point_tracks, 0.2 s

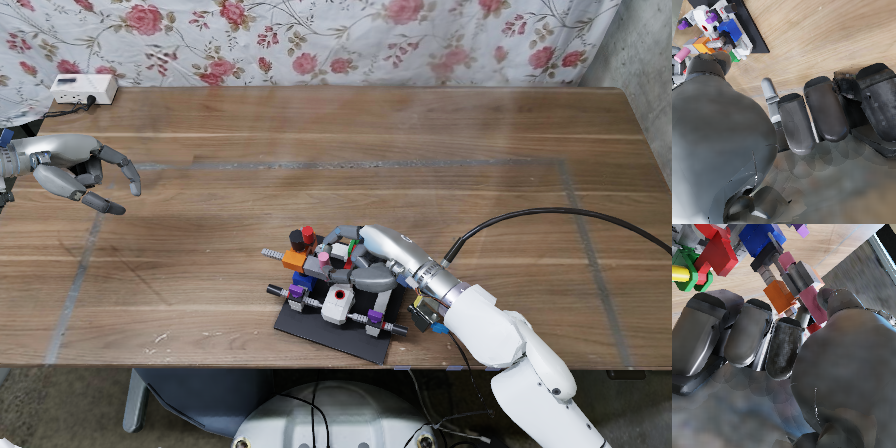R -16 60 773, -83 29 48, -4 82 -57, 13, tips -47 -143 236, -47 -164 236, -18 -133 140, 0 -134 138, 15 -145 126. L -326 -35 754, 58 70 41, 13 -58 80, 39, tips -64 140 220, -65 188 221, -27 150 121, -12 153 121, 8 162 108. Camera 866, 0 -55 -84
0: (392.7, 241.1, 0.715)
1: (326.2, 253.2, 0.782)
2: (325.1, 271.0, 0.764)
3: (-0.047, -0.143, 0.236)
4: (-0.047, -0.164, 0.236)
5: (-0.018, -0.133, 0.140)
6: (0.000, -0.134, 0.138)
7: (0.015, -0.145, 0.126)
10: (61.2, 141.2, 0.704)
11: (133.4, 191.1, 0.777)
12: (115.1, 211.8, 0.730)
13: (-0.064, 0.140, 0.220)
14: (-0.065, 0.188, 0.221)
15: (-0.027, 0.150, 0.121)
16: (-0.012, 0.153, 0.121)
17: (0.008, 0.162, 0.108)

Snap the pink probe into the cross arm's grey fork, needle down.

0: (389.3, 240.5, 0.717)
1: (322.7, 255.9, 0.779)
2: (322.1, 266.8, 0.768)
10: (61.2, 141.1, 0.704)
11: (133.6, 190.8, 0.778)
12: (114.7, 212.2, 0.729)
13: (-0.065, 0.140, 0.220)
